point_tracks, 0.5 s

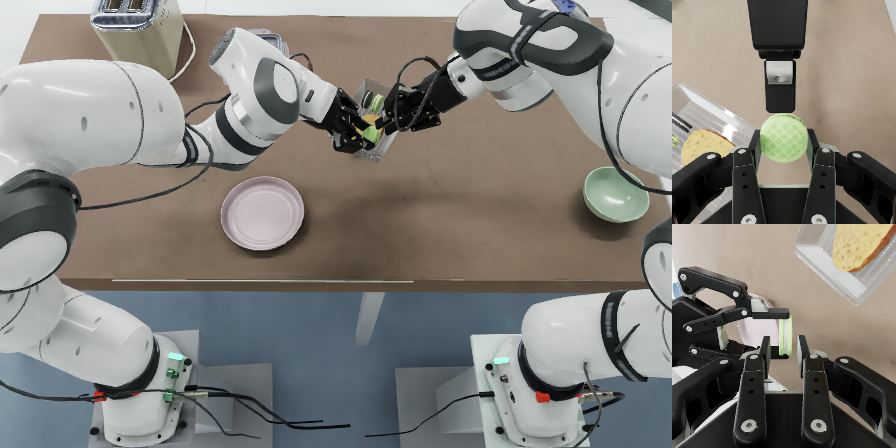R 99 -194 914, -71 36 61, 70 28 66, 28. L 63 -177 937, 70 28 66, 6 89 -44, 43. Camera 911, 1 -45 -89
0: (436.7, 93.9, 0.841)
1: (378.0, 120.7, 0.898)
2: (393.3, 130.8, 0.930)
10: (325.0, 110.4, 0.858)
11: (368.5, 149.5, 0.923)
12: (365.7, 124.2, 0.951)

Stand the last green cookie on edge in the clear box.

0: (426.7, 101.6, 0.855)
1: (369.5, 127.6, 0.912)
2: (384.9, 137.3, 0.944)
10: (324.5, 110.0, 0.858)
11: (368.1, 148.9, 0.924)
12: (365.3, 123.9, 0.952)
